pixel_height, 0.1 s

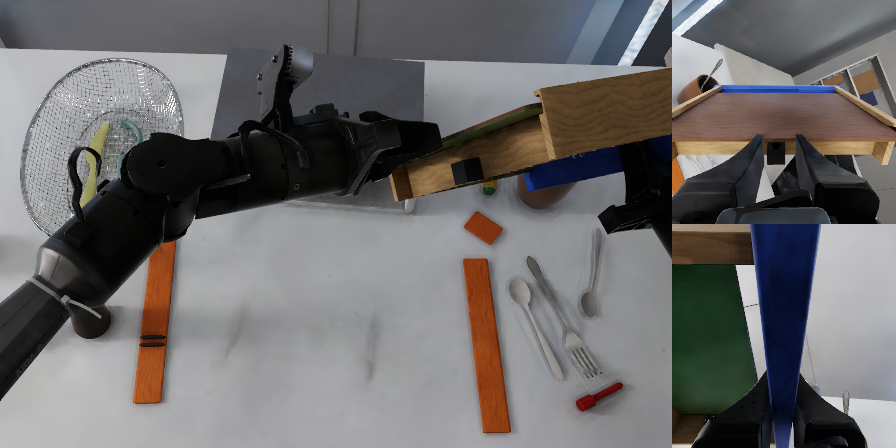R 302 536 394, -36 -9 93, 90 23 37, 12. L 82 490 354, 91 22 36, 35 -86 -37, 27. Camera 861, 2 87 48, 100 -3 0

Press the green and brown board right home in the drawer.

R637139325500500500488 L419141369500500500501
